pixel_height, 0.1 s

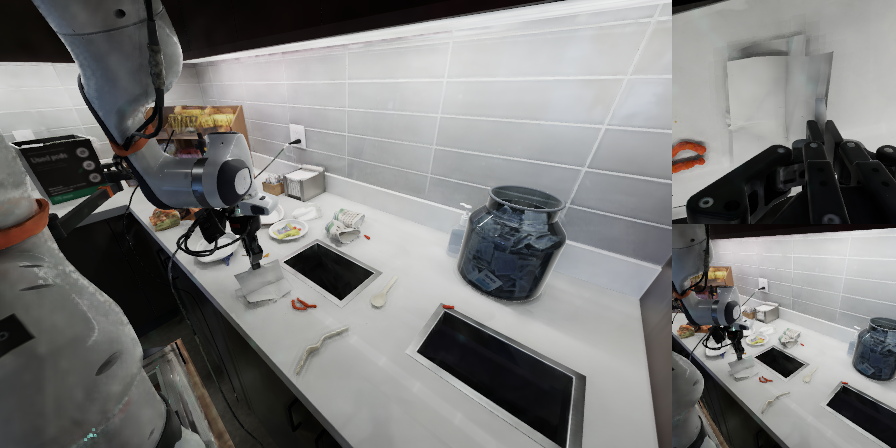R -229 436 559, 1 100 1, -55 0 84, 8. Camera 515, -1 49 87, 100 2 0

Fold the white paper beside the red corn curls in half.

R255266085498498501492
